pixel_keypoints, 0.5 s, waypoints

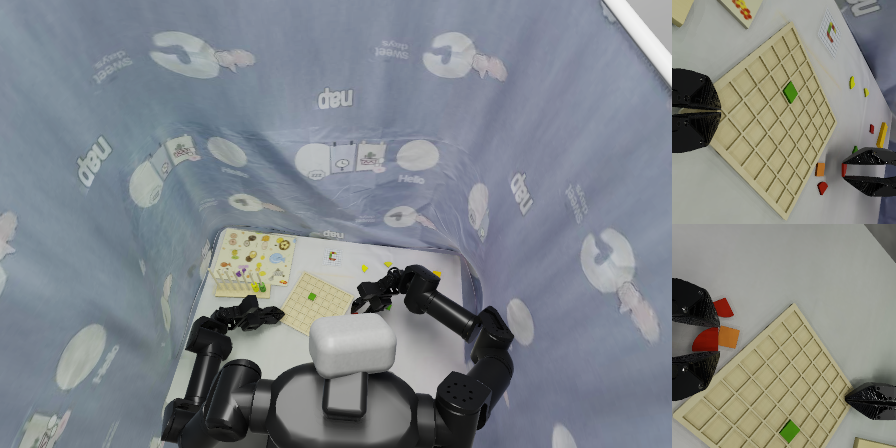R 68 332 1428, -55 60 58, -36 -80 48, 24. L -200 335 1462, 73 8 67, 35 81 -48, 0. Camera 1438, 1 -52 -85

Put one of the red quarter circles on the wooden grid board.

R511623484493638506493629498 L418639502447639502446632502
